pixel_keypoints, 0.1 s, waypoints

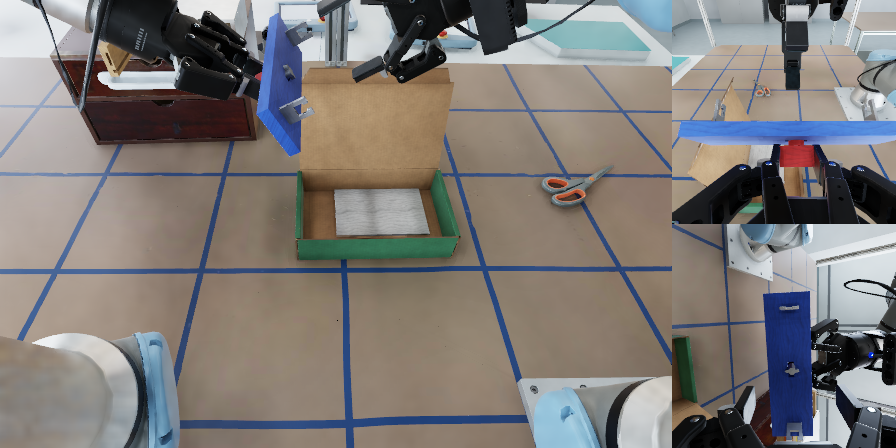R 3 -200 453, -88 32 35, -47 -56 -68, 80. L -87 -169 486, 84 34 42, 2 76 -65, 36. Camera 577, 2 -65 -76

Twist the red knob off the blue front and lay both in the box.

R557196550485323546437214548 L327210499427297523429284476
